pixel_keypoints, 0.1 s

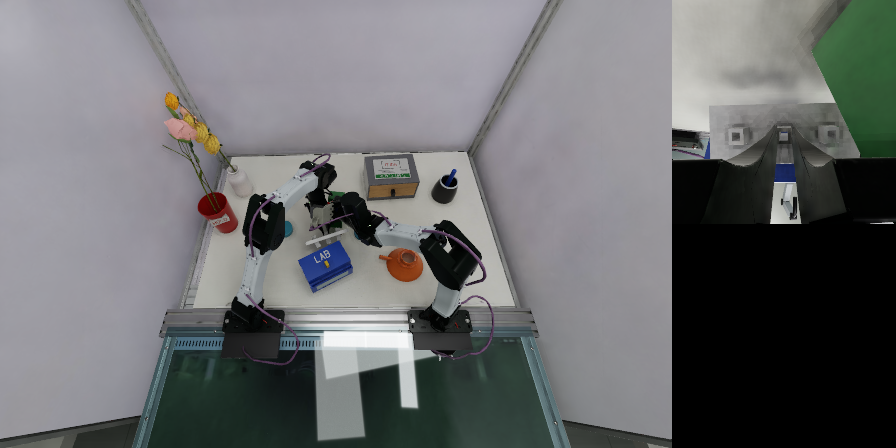R 0 -91 980, -57 -44 69, -5 86 51, 3. L -42 24 1009, 9 66 74, 94 -31 16, 16. Camera 962, -3 -50 -87

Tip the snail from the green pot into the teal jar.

R522484503502461508502466502 L486482499492512501487515503
